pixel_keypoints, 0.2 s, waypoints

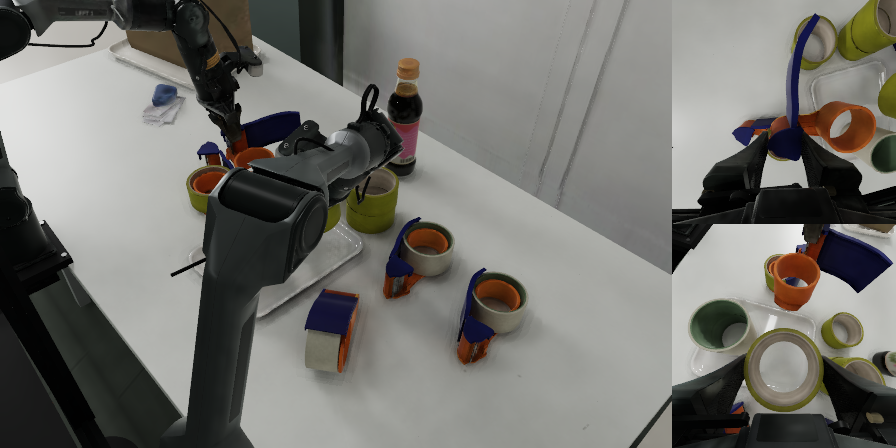R -39 -39 950, -40 32 86, 58 -64 51, 90. L -190 -172 1061, 19 68 71, 45 58 -68, 40. Camera 749, 0 -73 -69

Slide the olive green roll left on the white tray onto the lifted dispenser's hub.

R453376493409404517446381485 L372271500396362513393354487
